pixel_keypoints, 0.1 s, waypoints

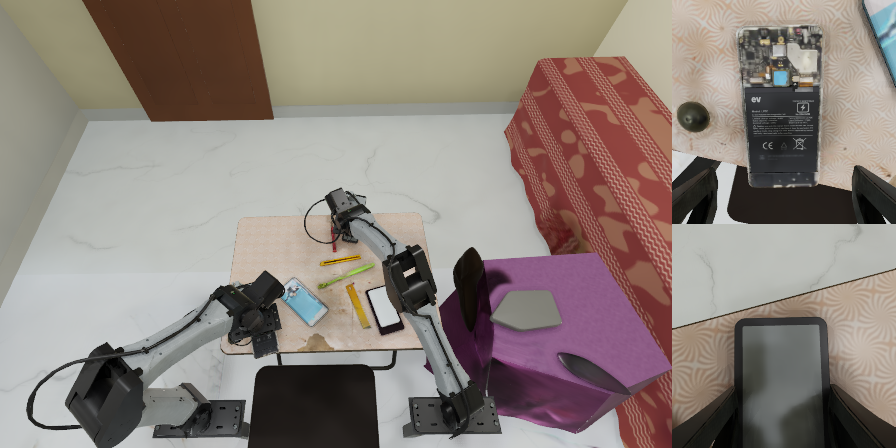R 56 9 1158, 12 6 99, 97 18 -13, 53. L -203 268 910, -4 41 91, 96 -25 15, 78. Camera 983, -1 -55 -83

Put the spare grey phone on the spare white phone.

R515494473509496475526502476 L414642500442645500403662500
